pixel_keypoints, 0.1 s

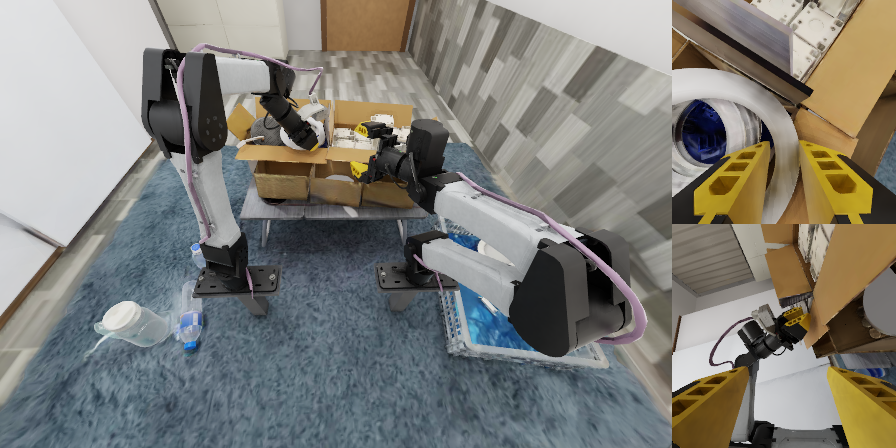R 54 -192 569, -71 -47 52, -9 79 60, 79. L -76 -251 705, 50 35 80, 48 66 -58, 28. Camera 799, 2 -61 -79

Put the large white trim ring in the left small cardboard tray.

R561411500524359504518413496 L450335492479381496474373488
